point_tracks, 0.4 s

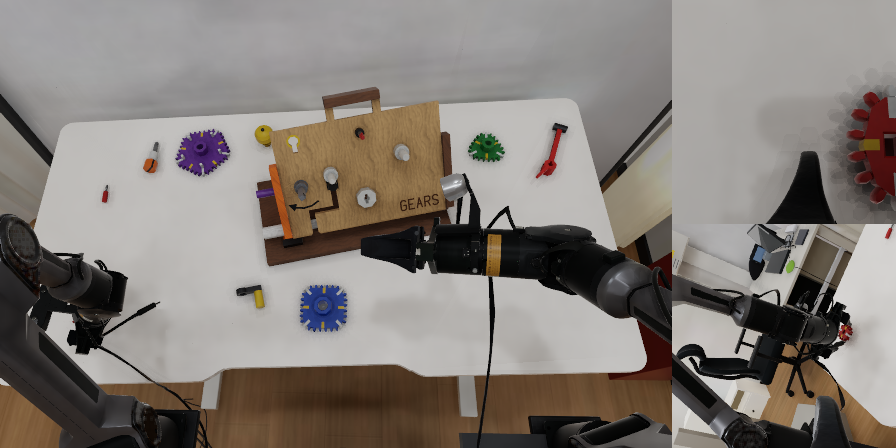R 51 28 592, -95 -3 30, 29 1 96, 39. L -466 180 868, -52 34 78, 6 -90 43, 63. Camera 873, -6 -41 -91
0: (472.7, 250.4, 0.557)
1: (370.3, 246.6, 0.564)
2: (380.2, 245.0, 0.620)
10: (96.0, 306.3, 0.774)
11: (95.4, 298.0, 0.886)
12: (82.6, 341.4, 0.850)

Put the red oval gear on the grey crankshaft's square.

0: (472.7, 250.5, 0.557)
1: (370.2, 246.7, 0.563)
2: (380.2, 245.1, 0.621)
10: (94.3, 305.3, 0.789)
11: (93.6, 295.5, 0.901)
12: (81.2, 338.8, 0.866)
